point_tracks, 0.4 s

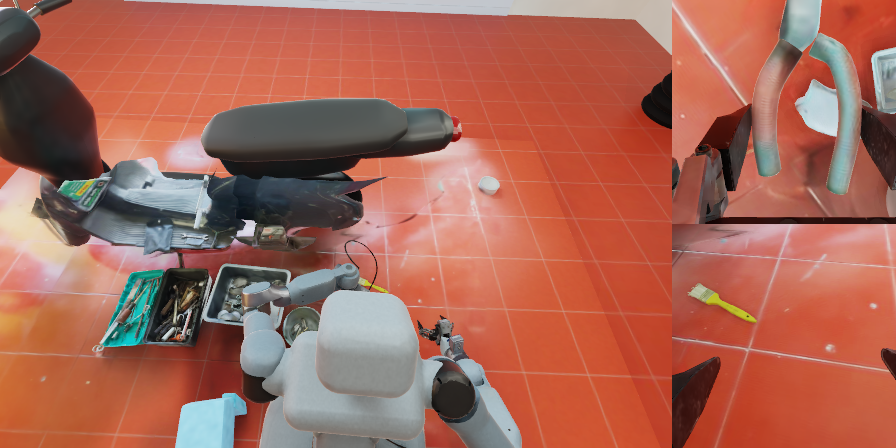R 394 399 1268, -16 -35 92, 98 -16 11, 101. L 77 393 1396, 10 63 77, -57 67 -47, 62. Camera 1512, 1 -54 -84
0: (442.3, 337.5, 1.157)
1: (415.0, 320.5, 1.261)
2: (441.9, 315.0, 1.275)
10: (350.7, 296.4, 1.304)
11: (347.6, 314.8, 1.377)
12: (357.1, 300.8, 1.416)

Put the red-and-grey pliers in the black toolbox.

10: (338.6, 296.1, 1.284)
11: (338.6, 310.9, 1.368)
12: (342.8, 303.4, 1.389)
